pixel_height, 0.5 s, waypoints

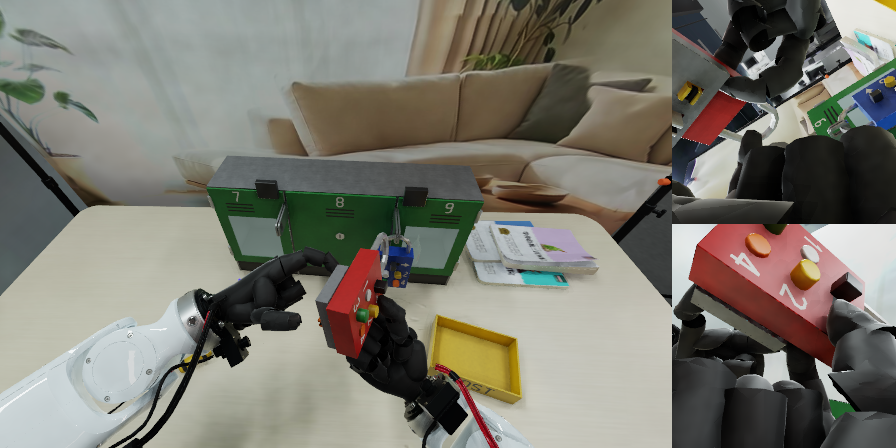R 37 326 198, -6 -88 48, 91 -24 -33, 22, tips -5 -137 189, -3 -165 188, -20 -127 109, -5 -129 101, 11 -124 92. L -23 341 198, 90 -18 -40, 43 19 88, 80, tips -55 84 192, -48 177 194, -34 122 110, -15 126 104, -3 128 97. Camera 613, -1 70 71, 100 1 0

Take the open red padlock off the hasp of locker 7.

R380298277495507502478t499500500i500500500 L326303276496501498499
